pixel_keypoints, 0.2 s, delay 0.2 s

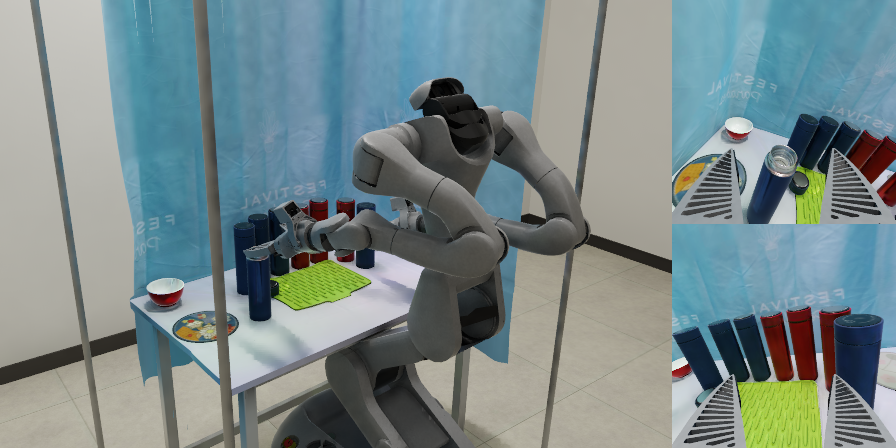R 69 25 2050, -76 8 64, 63 -8 77, 119. L -189 44 1748, -59 7 80, 67 -52 54, 119. Camera 897, 0 -94 -34

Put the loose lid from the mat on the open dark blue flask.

R508538492462548474482536484 L454521500447505499412544501
